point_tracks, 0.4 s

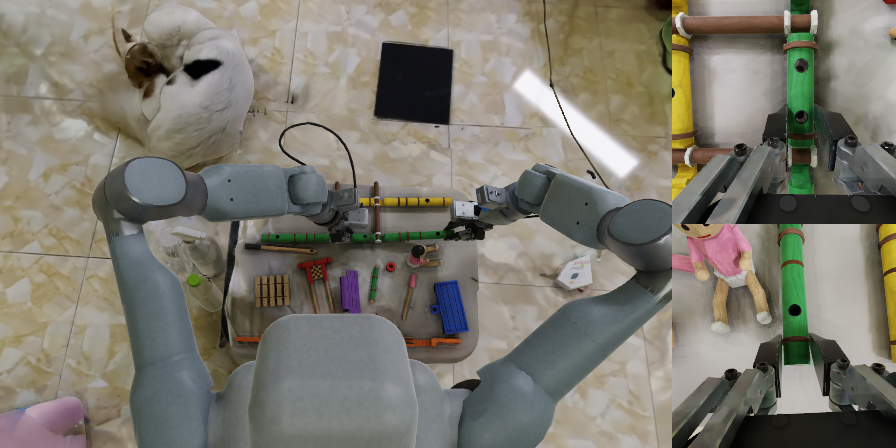R 270 25 1327, -47 32 82, -1 -93 36, 23. L 38 33 1343, 34 33 88, 1 93 -36, 20. Camera 1285, 0 -35 -94
0: (480.8, 218.1, 1.228)
1: (447.7, 242.8, 1.319)
2: (446.3, 226.2, 1.335)
10: (334.5, 220.8, 1.238)
11: (351.5, 244.9, 1.336)
12: (351.2, 229.7, 1.350)

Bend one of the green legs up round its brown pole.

0: (476.6, 208.5, 1.176)
1: (442.1, 232.4, 1.269)
2: (441.1, 219.8, 1.280)
10: (334.6, 220.8, 1.238)
11: (351.4, 242.7, 1.338)
12: (351.2, 231.8, 1.348)
